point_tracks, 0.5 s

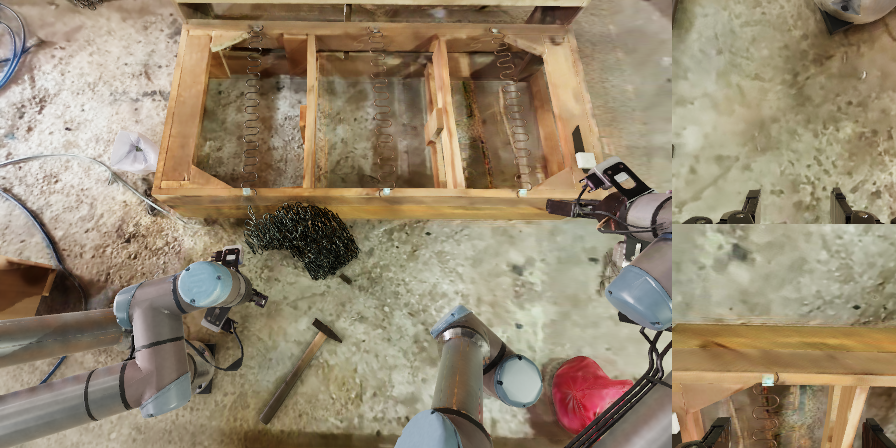R 490 -42 676, -2 -17 98, -100 -1 -2, 88. L -227 177 838, -1 25 97, -91 -40 10, 52. Camera 1044, 1 -28 -96
0: (619.5, 211.9, 0.558)
1: (593.8, 204.4, 0.678)
2: (543.6, 203.8, 0.675)
10: (235.4, 289.6, 0.722)
11: (236.8, 286.1, 0.841)
12: (261.3, 297.8, 0.834)

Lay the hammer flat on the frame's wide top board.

10: (301.9, 342.1, 0.741)
11: (295.0, 330.9, 0.862)
12: (317.1, 347.1, 0.851)
